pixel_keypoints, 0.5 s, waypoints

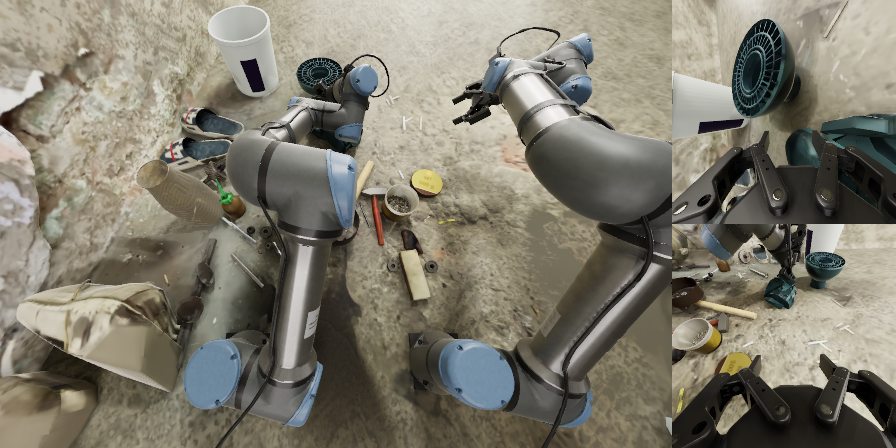R 388 -371 814, -70 17 70, 17 -90 39, 88. L -48 -456 930, -41 -23 88, 66 59 46, 67. Camera 769, 0 -40 -92

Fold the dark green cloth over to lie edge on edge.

R657305500616352500616317500 L491301406496335424475297430
